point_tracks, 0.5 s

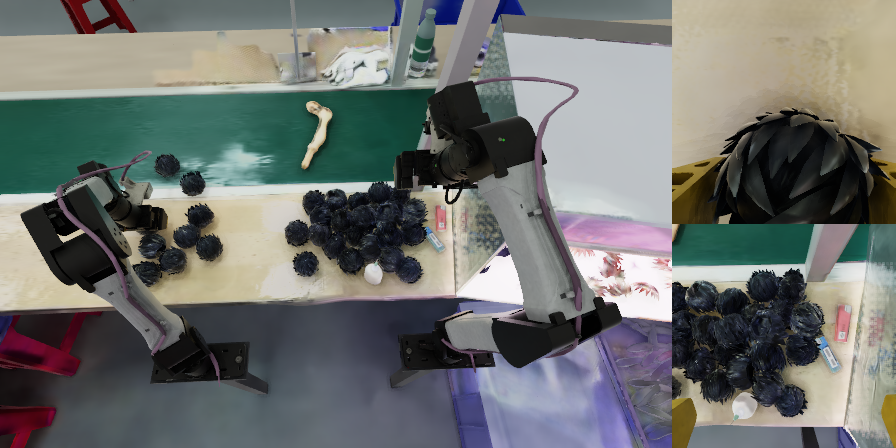R 182 -93 677, -3 0 100, 100 -4 3, 94. L -512 3 957, -1 27 96, 100 -5 2, 66. Camera 865, 0 -49 -87
0: (453.6, 164.8, 0.557)
1: (401.2, 176.4, 0.675)
2: (460.2, 174.4, 0.678)
10: (122.5, 211.4, 0.842)
11: (163.7, 224.2, 0.958)
12: (131.7, 225.8, 0.956)

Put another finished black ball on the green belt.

10: (116.9, 202.6, 0.830)
11: (155.7, 216.8, 0.946)
12: (131.5, 217.8, 0.946)
